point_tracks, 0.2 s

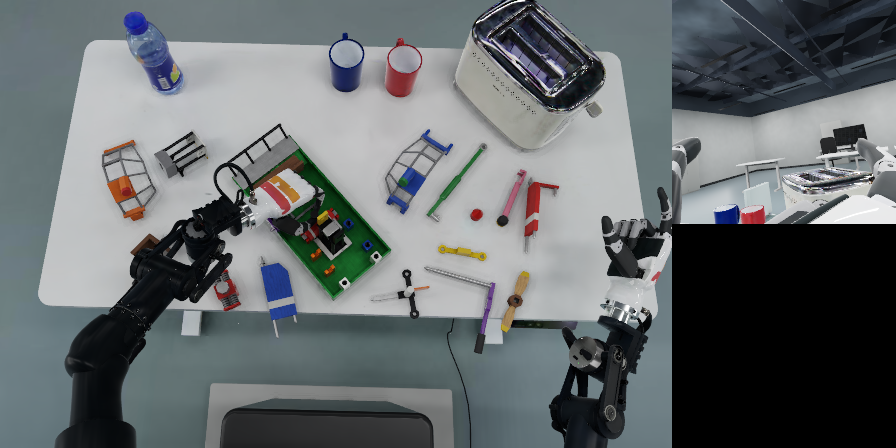R 467 -28 809, -32 -91 -26, 88 -39 27, 105, tips -6 68 201, -8 195 210, -16 119 145, -37 123 145, -55 128 144. L -44 -16 1026, 48 42 77, 57 -82 9, 13, tips -16 127 183, -10 169 182, 1 134 131, 21 141 129, 39 150 128. Camera 1023, 0 -29 -96
0: (648.4, 274.4, 0.841)
1: (606.2, 221.5, 0.792)
2: (664.6, 191.2, 0.826)
3: (-0.006, 0.068, 0.201)
4: (-0.008, 0.195, 0.210)
5: (-0.016, 0.119, 0.145)
6: (-0.037, 0.123, 0.145)
7: (-0.055, 0.128, 0.144)
10: (279.5, 186.9, 0.933)
11: (318.5, 208.7, 1.028)
12: (308.8, 222.6, 1.025)
13: (-0.016, 0.127, 0.183)
14: (-0.010, 0.169, 0.182)
15: (0.001, 0.134, 0.131)
16: (0.021, 0.141, 0.129)
17: (0.039, 0.150, 0.128)

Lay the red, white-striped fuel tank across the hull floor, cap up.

0: (648.4, 274.4, 0.841)
1: (606.4, 221.4, 0.792)
2: (664.4, 191.3, 0.826)
10: (279.5, 187.7, 0.934)
11: (321.3, 205.4, 1.029)
12: (306.1, 227.2, 1.025)
13: (-0.016, 0.121, 0.184)
14: (-0.011, 0.175, 0.184)
